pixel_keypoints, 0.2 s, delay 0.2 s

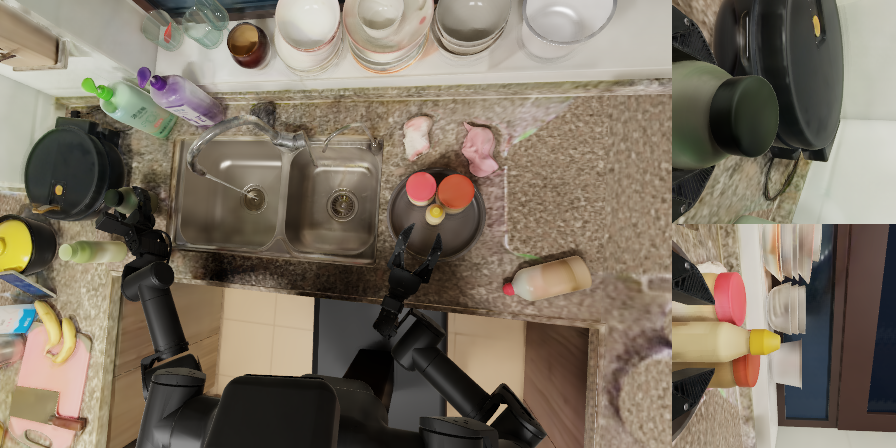R 224 18 881, 38 -92 -4, 90 38 -24, 58. L -651 -83 1129, -56 -64 53, 69 -71 -12, 83. Camera 1019, -23 -6 -97

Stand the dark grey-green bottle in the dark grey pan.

R571574405574488419617517406 L306511444308455444293473442
